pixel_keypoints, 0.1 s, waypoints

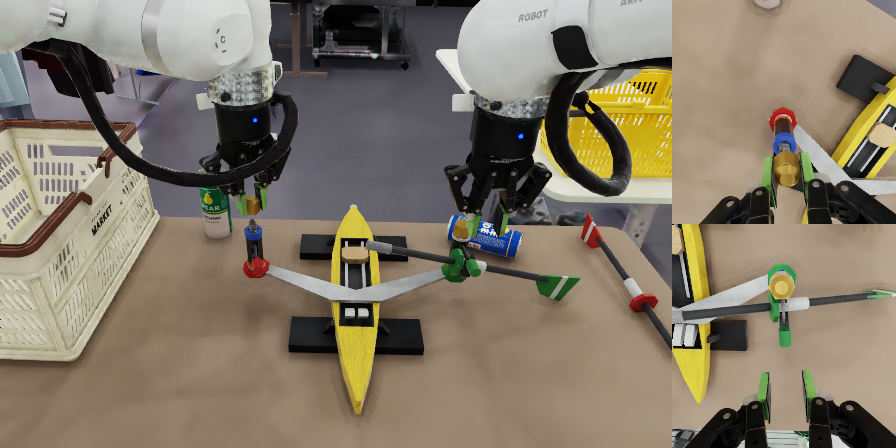R 205 2 700, -2 83 56, 100 -3 7, 33. L -131 -33 785, -2 83 56, 85 -29 45, 25. Camera 585, 2 -83 -56

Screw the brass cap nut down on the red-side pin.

R666381501632503500665501500 L408367499422471493409477507
